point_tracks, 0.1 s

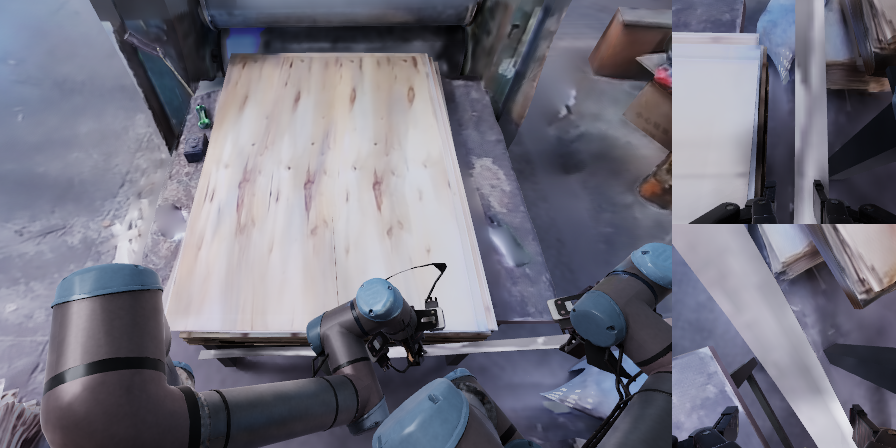R 521 246 827, 1 59 81, -49 70 -51, 88. L 204 292 889, 42 52 75, -1 82 -57, 32. Camera 1016, -1 -56 -83
0: (596.9, 311.8, 0.731)
1: (570.7, 313.1, 0.855)
2: (562.5, 354.0, 0.800)
10: (406.3, 329.5, 0.799)
11: (421.3, 355.5, 0.874)
12: (418.7, 333.9, 0.903)

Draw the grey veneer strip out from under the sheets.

0: (596.9, 311.9, 0.731)
1: (569.2, 320.4, 0.845)
2: (564.1, 345.9, 0.810)
10: (405.3, 328.5, 0.798)
11: (422.0, 362.7, 0.862)
12: (417.2, 324.6, 0.914)
